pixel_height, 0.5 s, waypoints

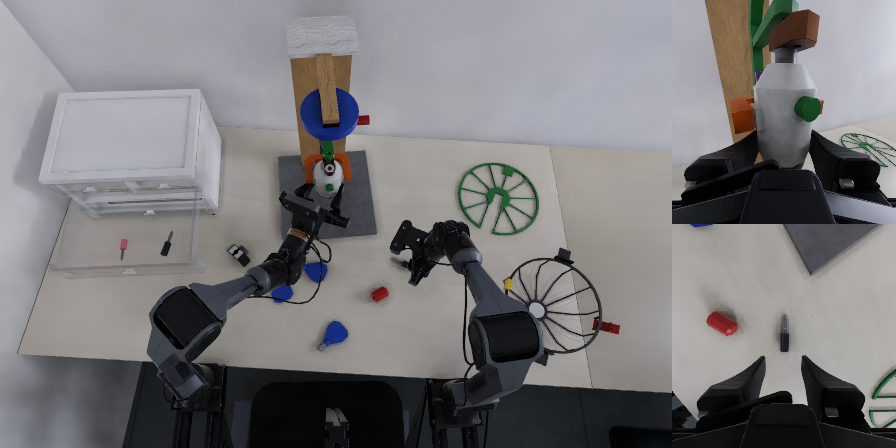R 225 1011 307, -10 99 5, 47 0 88, 46. L -3 846 437, 41 1 91, 91 -1 -41, 58. Camera 1088, 2 93 37, 100 -2 0

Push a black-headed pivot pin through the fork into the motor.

R417261077500500500501 L328183242500500500458
